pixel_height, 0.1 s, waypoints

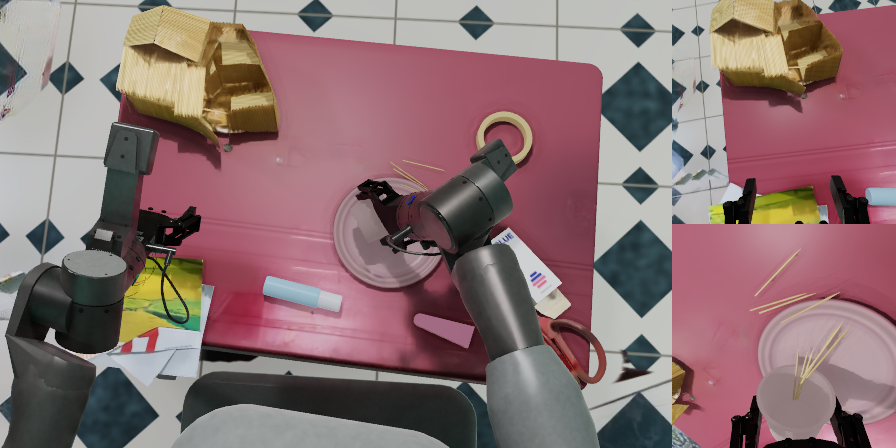R 54 1225 313, -34 92 21, 48 36 -80, 60. L -213 1109 293, 12 82 56, 98 0 -21, 70. Camera 1279, 0 97 24, 100 0 0

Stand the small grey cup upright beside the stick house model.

R373227054500501496487 L159210170501500500501
